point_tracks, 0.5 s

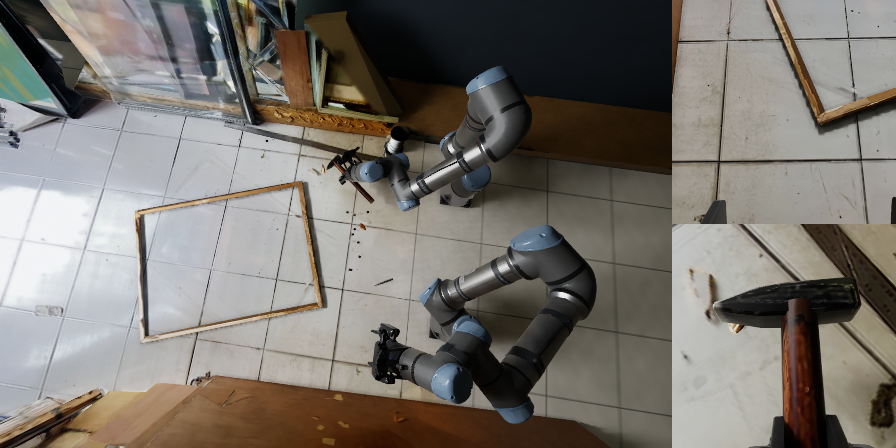R 46 -232 1356, -28 -14 95, 76 -64 13, 25. L 107 368 887, -46 11 88, 14 -97 20, 87. Camera 1368, 0 -20 -98
0: (355.1, 172.9, 1.243)
1: (342.4, 176.5, 1.354)
2: (349.8, 170.5, 1.359)
10: (397.4, 358.1, 0.781)
11: (373.8, 328.0, 0.898)
12: (369.5, 365.6, 0.876)

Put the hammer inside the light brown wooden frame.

0: (315.8, 187.2, 1.214)
1: (307.6, 191.7, 1.325)
2: (310.0, 188.1, 1.329)
